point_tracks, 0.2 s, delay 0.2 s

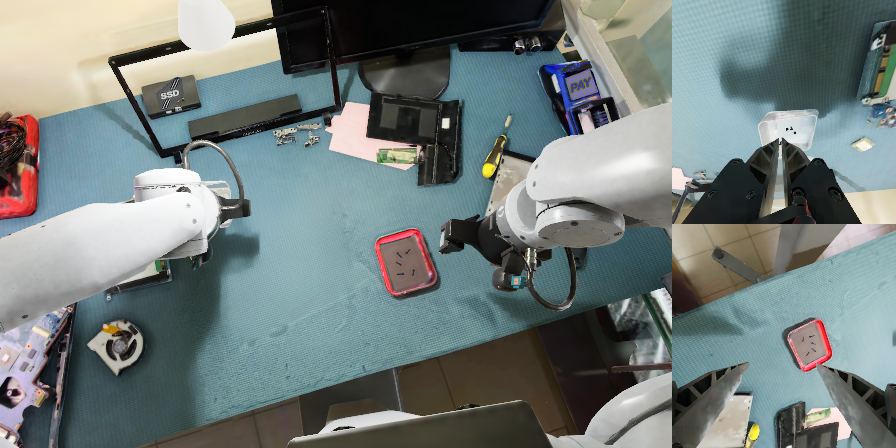R 195 48 731, -21 32 93, -97 -21 -15, 78. L -201 -30 829, -2 -6 100, -100 7 -2, 2. Camera 824, 0 -29 -96
0: (513.9, 232.2, 0.620)
1: (500.5, 263.6, 0.738)
2: (438.2, 250.0, 0.724)
10: (195.8, 208.3, 0.710)
11: (207.7, 206.4, 0.829)
12: (221.2, 205.4, 0.829)

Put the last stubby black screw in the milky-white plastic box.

0: (513.8, 232.2, 0.620)
1: (500.6, 263.5, 0.738)
2: (438.1, 250.0, 0.724)
10: (195.1, 209.7, 0.723)
11: (207.4, 208.0, 0.842)
12: (219.5, 207.1, 0.843)
